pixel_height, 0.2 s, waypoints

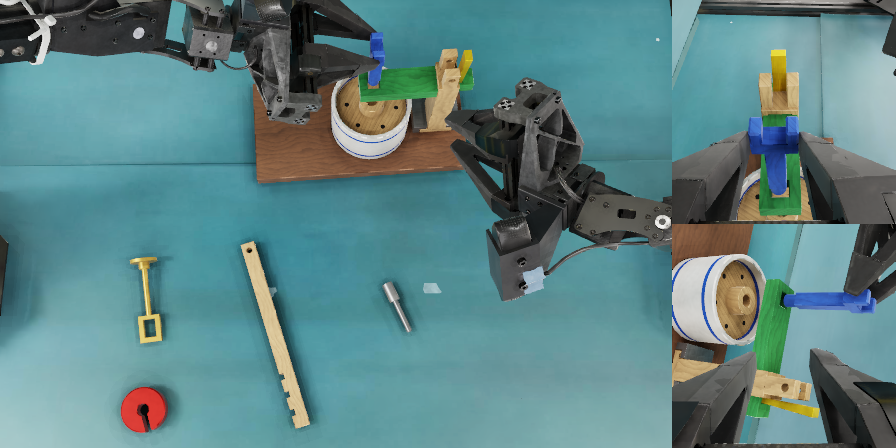R 118 650 269, -70 46 54, -21 -86 46, 25. L 30 640 355, 92 39 6, 7 0 -100, 25. Camera 837, 0 96 27, 100 0 0

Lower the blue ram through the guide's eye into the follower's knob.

R460136187500500500501 L367050195500500500475
